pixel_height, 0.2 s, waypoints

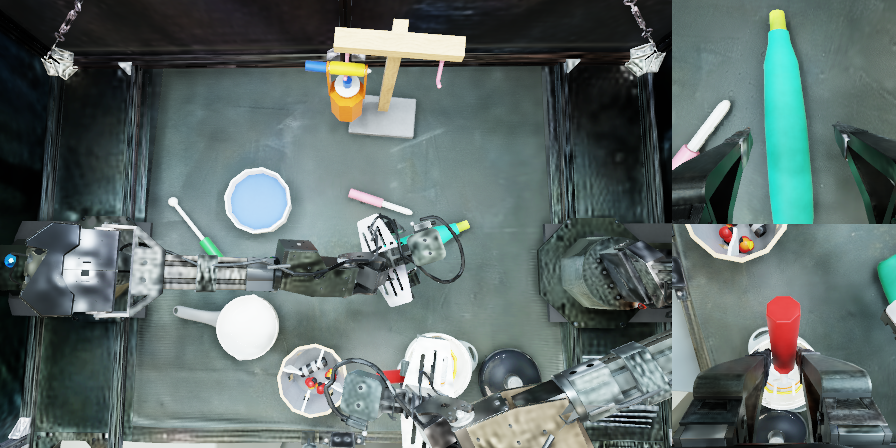R 88 661 -155, -19 98 3, 15 0 99, 17. L 111 786 40, 55 81 21, 35 1 -94, 64. Camera 843, -3 99 11, 100 3 0

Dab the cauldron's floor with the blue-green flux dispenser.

R406377183500500500483 L412246070500499496500
